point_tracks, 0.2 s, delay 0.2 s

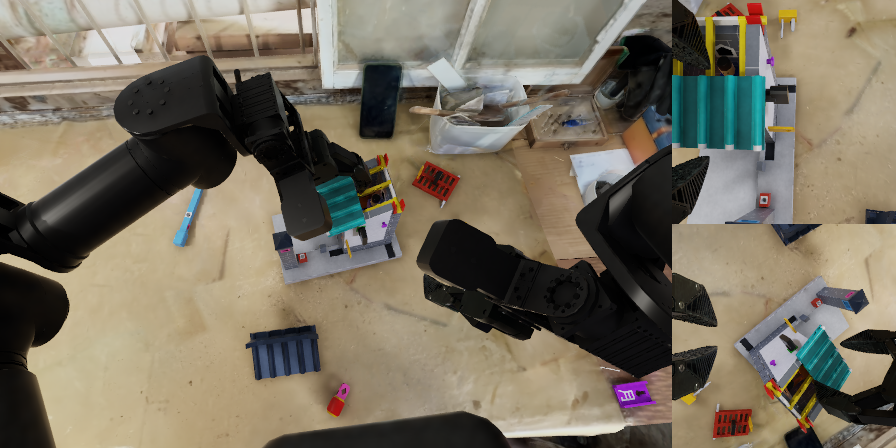R 136 64 515, -26 -3 97, 44 -89 9, 20. L 4 -39 640, 33 32 89, -91 35 22, 79. Camera 718, 0 -40 -91
0: (493.3, 287.2, 0.399)
1: (429.1, 283.6, 0.513)
2: (441.2, 257.4, 0.517)
10: (310.8, 169.4, 0.534)
11: (312.4, 211.4, 0.651)
12: (365.3, 190.5, 0.630)

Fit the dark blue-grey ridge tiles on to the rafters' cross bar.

0: (493.3, 287.2, 0.399)
1: (429.1, 283.6, 0.513)
2: (441.3, 257.3, 0.517)
10: (304.0, 161.6, 0.512)
11: (307.1, 206.3, 0.630)
12: (361.6, 184.4, 0.608)
